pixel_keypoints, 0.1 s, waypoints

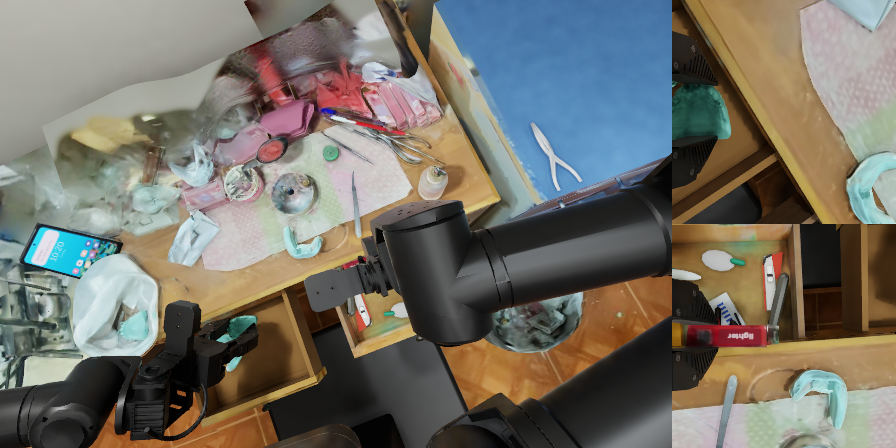R 74 66 692, -1 10 99, -31 -94 9, 21. L -197 213 763, 20 -10 97, 97 15 -19, 48. Camera 769, -16 -17 -97

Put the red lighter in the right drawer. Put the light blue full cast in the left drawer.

R549562499542568501539553498 L373696510410658514399654503
